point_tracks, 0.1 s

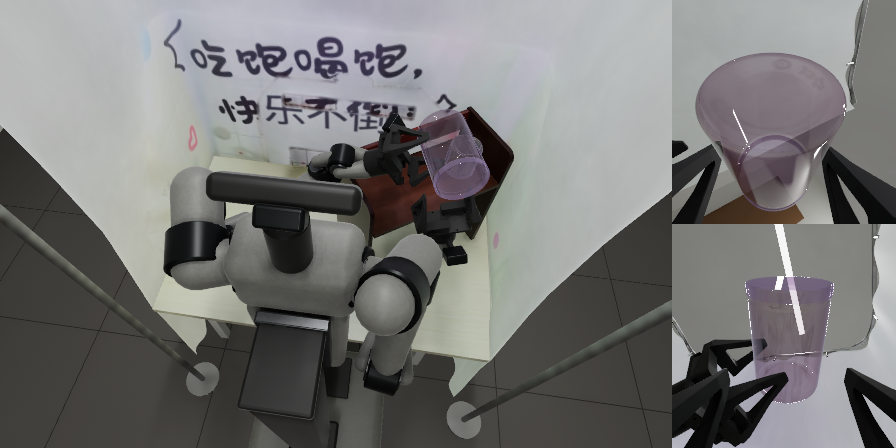R 225 -57 824, -14 -61 -78, 99 -15 -6, 89. L 184 -140 783, 84 -11 -53, -51 -48 -71, 79. Camera 1112, 0 -54 -84
0: (443.5, 230.9, 0.918)
1: (420.6, 199.8, 0.827)
2: (474.6, 191.5, 0.821)
10: (376.0, 162.5, 0.846)
11: (422.5, 134.4, 0.747)
12: (440.4, 165.8, 0.818)

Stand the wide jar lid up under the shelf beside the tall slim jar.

0: (450.7, 219.7, 0.898)
1: (423.9, 190.8, 0.808)
2: (480.0, 178.7, 0.796)
10: (376.0, 162.6, 0.847)
11: (423.9, 137.1, 0.753)
12: (439.1, 163.7, 0.813)
